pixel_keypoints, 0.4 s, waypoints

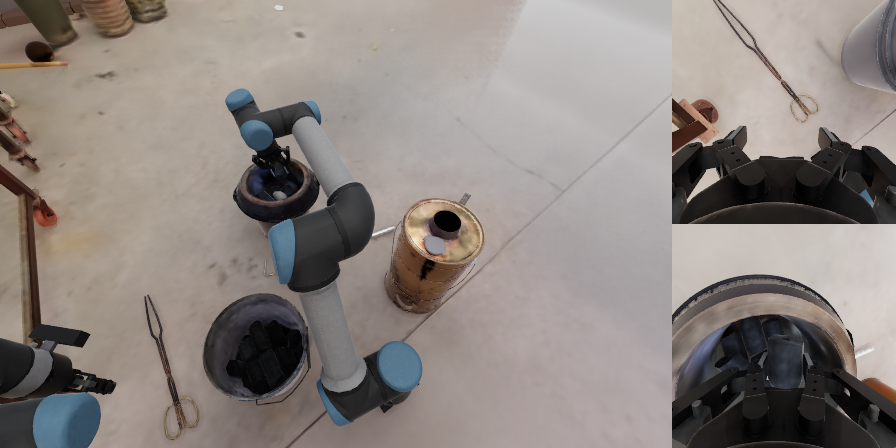R -200 -193 1057, 25 54 81, 97 -20 -16, 39. L -523 343 632, 1 57 82, 99 11 -9, 85. Camera 1035, 0 -58 -82

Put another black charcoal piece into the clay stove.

R432393530444430524449428530 L212726500
